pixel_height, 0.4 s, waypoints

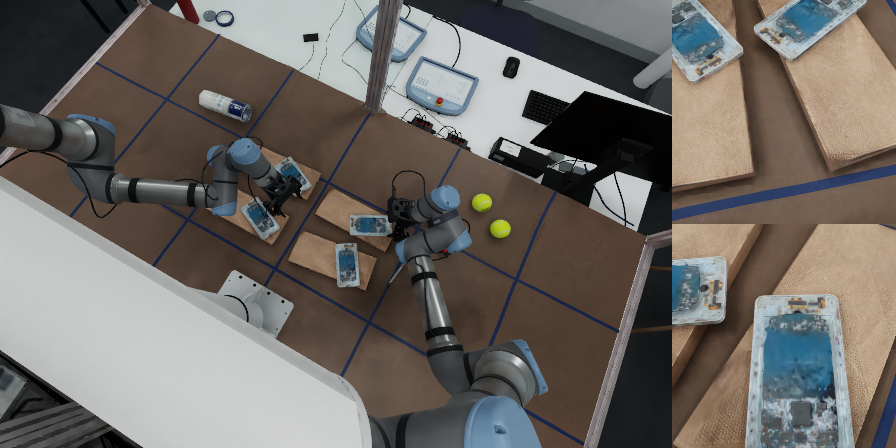R 197 1196 349, -42 91 1, 2 0 100, 87. L -156 1154 403, 36 90 -26, -64 4 -76, 87. Camera 1247, 0 96 28, 100 0 0

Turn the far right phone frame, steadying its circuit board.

R388225051500500500501 L305209111499490498501
